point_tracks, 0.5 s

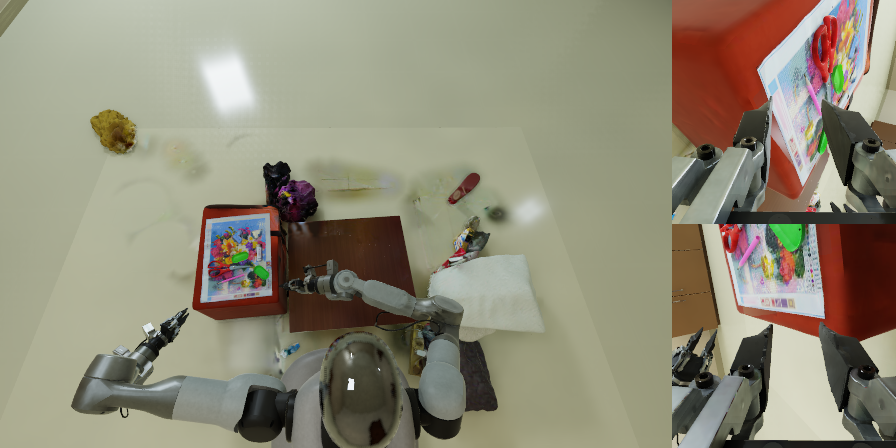R -216 259 1254, -86 15 48, 49 45 74, 29. L -590 350 1203, 30 -48 83, 19 -82 -54, 30. Camera 1445, 1 -44 -90
0: (307.4, 285.6, 1.196)
1: (279.8, 285.3, 1.236)
2: (287.2, 288.8, 1.272)
10: (163.0, 336.5, 1.104)
11: (185.9, 308.5, 1.190)
12: (186.8, 316.9, 1.217)

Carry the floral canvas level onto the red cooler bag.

done
